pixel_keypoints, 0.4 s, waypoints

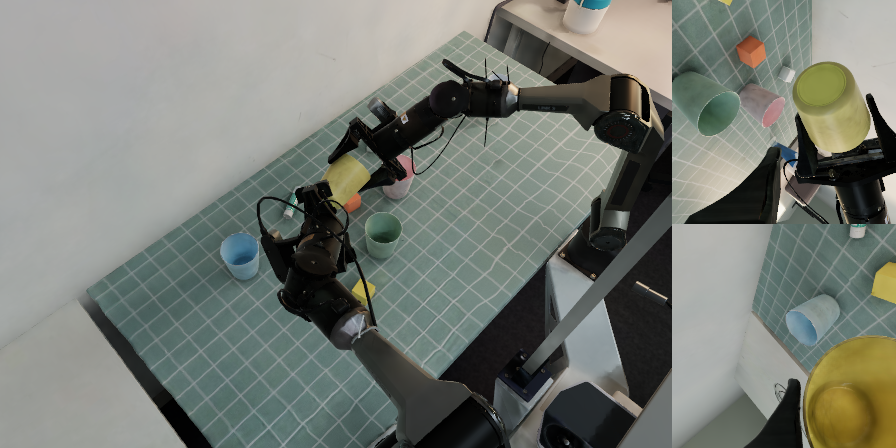R 25 -97 973, -75 51 42, 66 60 44, 73. L -9 -21 861, 12 -45 89, -33 -86 -39, 91. Camera 985, 0 -54 -84

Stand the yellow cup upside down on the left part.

R573348503504374496531428487 L476505518477411515507491507
